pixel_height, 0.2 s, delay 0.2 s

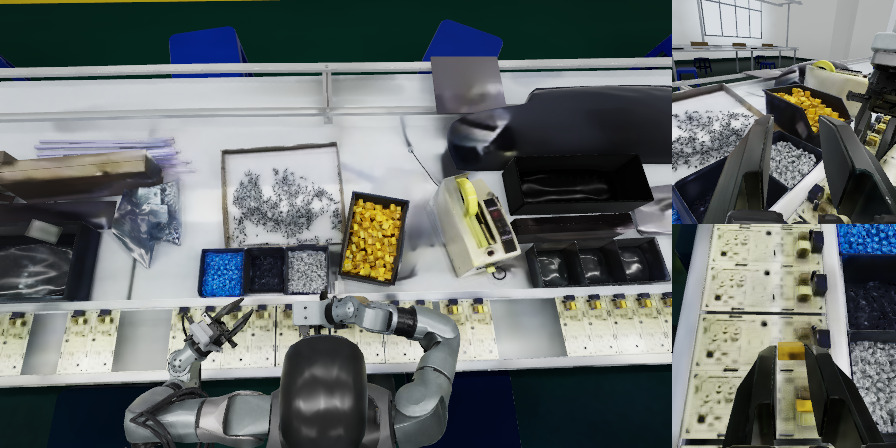R -73 936 107, -72 70 -3, -4 0 100, 16. L -188 871 124, 74 -14 66, 66 -2 -75, 28. Camera 1079, 1 94 34, 100 -1 0

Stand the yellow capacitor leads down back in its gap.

R297318125500504472484 L234307208499492503501
